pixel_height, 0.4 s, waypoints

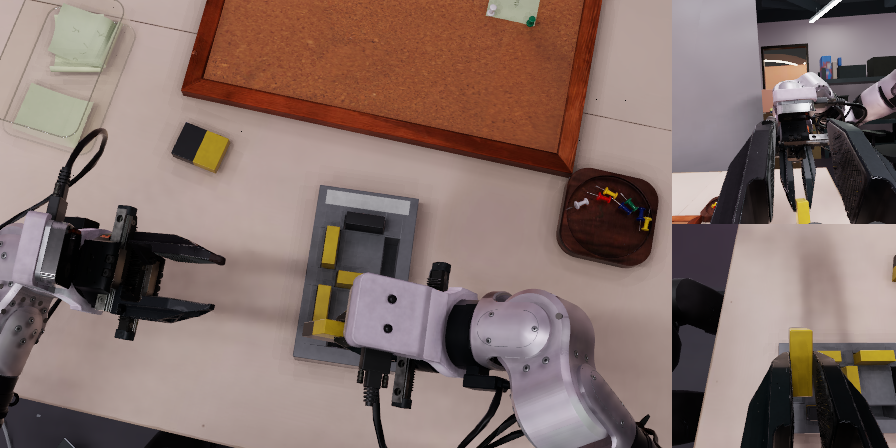R 10 699 85, -75 65 10, 15 1 99, 11. L -92 607 108, 87 -46 -17, -17 4 -98, 28. Camera 844, 0 97 24, 100 0 0

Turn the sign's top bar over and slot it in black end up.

R350319199512500555489 L225287238500500500501
